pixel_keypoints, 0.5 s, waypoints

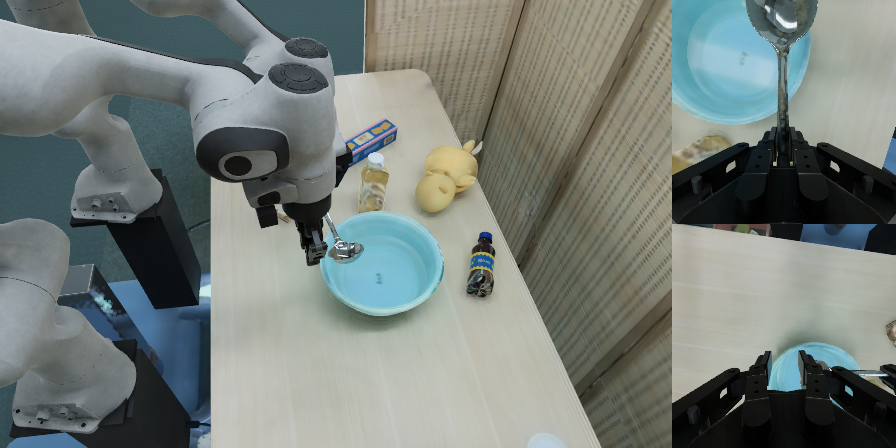R -44 41 829, 0 65 76, -31 -72 62, 30. L -33 -55 1041, 5 71 70, -93 29 -23, 12. Camera 962, 0 -62 -78

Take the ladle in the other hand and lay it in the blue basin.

R430498428442589440434550440 L529438497518491515527486513
